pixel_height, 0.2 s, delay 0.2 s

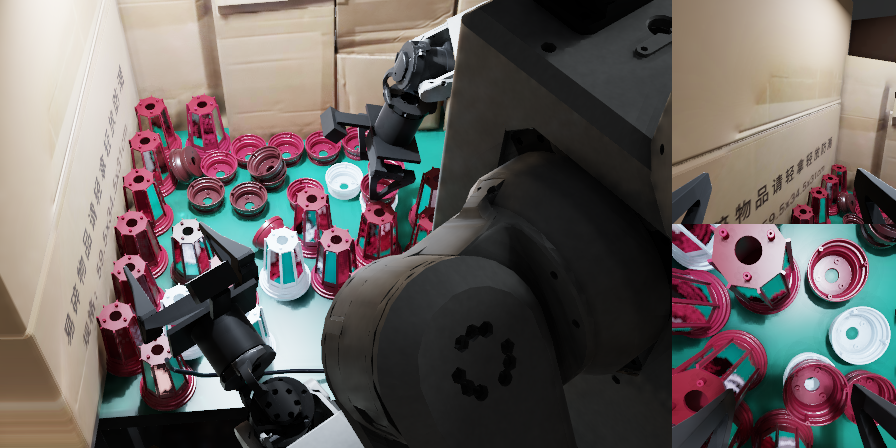R 55 998 878, -31 95 -5, -13 0 99, 75. L -175 765 560, -58 -20 79, 81 -3 59, 89. Camera 1109, 0 79 62, 100 0 0

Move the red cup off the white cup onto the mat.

R383164106502502494501 L169255344500500500500
